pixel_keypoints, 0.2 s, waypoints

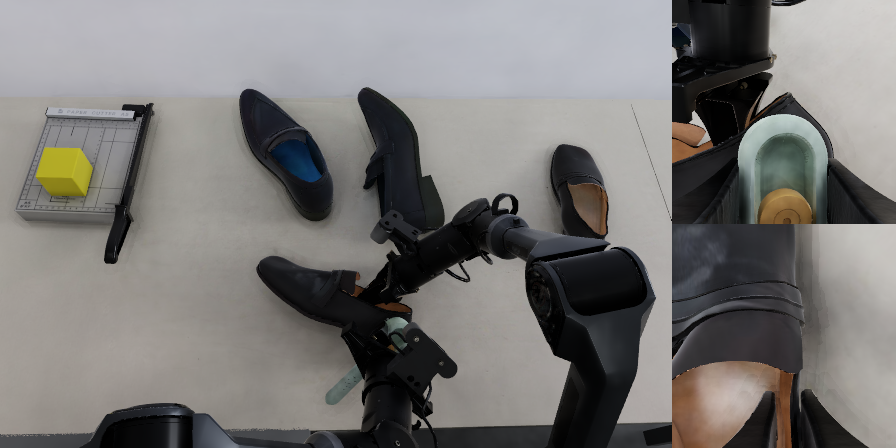R 51 117 868, -73 52 45, 36 -26 89, 13. L 81 171 777, 15 -35 92, 67 73 16, 42. Camera 859, 4 -47 -88

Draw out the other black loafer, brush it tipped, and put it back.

R590554500529610507533604493 L533727500544665498535651508
